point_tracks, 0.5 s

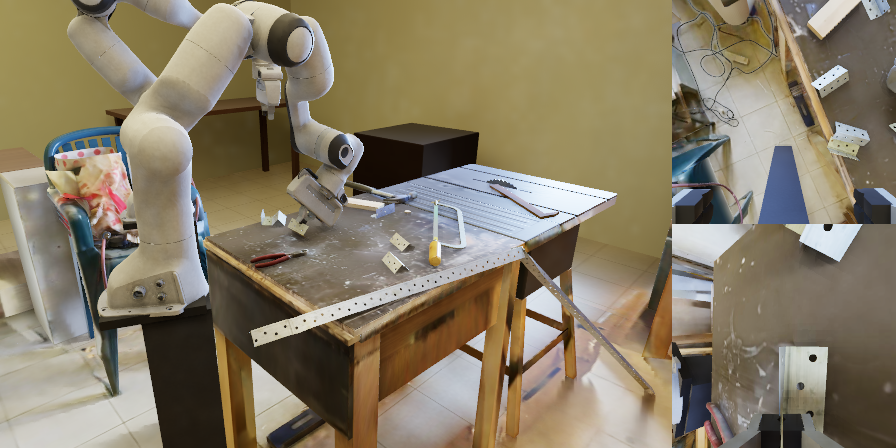R -97 -9 1345, -54 83 -16, 54 48 69, 1. L -221 -356 1517, -2 94 34, 33 33 -89, 78. Camera 521, 0 -93 -36
0: (324.8, 186.9, 1.364)
1: (300.0, 219.1, 1.337)
2: (304.4, 222.8, 1.352)
10: (266.6, 75.3, 1.476)
11: (270.9, 116.0, 1.473)
12: (264.8, 112.4, 1.560)

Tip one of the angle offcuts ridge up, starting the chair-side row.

0: (329.0, 190.1, 1.380)
1: (306.0, 223.2, 1.356)
2: (310.1, 226.3, 1.370)
